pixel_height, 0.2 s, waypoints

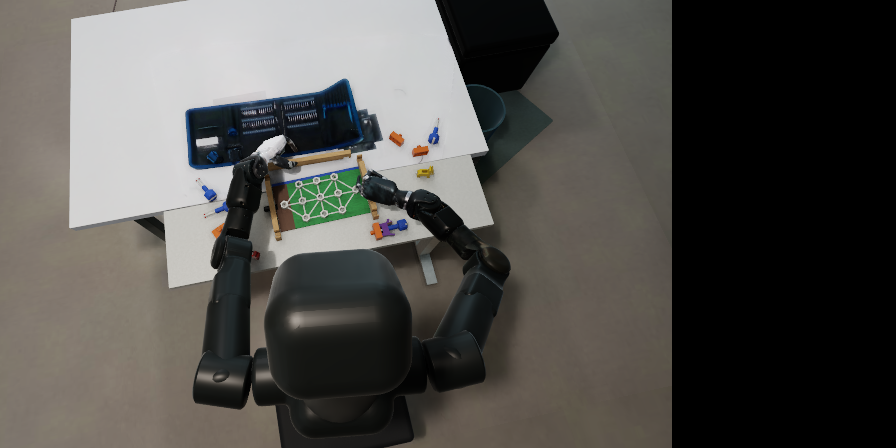R 86 1103 516, -22 64 73, -97 -6 -23, 35, tips -33 85 168, -36 142 179, -33 94 115, -52 95 113, -70 99 108. L -134 1105 581, 64 76 3, -6 1 100, 35, tips 3 88 165, 5 145 178, 14 99 112, 32 102 111, 50 107 111. Camera 1151, -1 95 31, 100 1 0

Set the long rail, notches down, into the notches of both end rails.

R367176048500500500505t500501500 L298160027499501501506t500501500i500500500
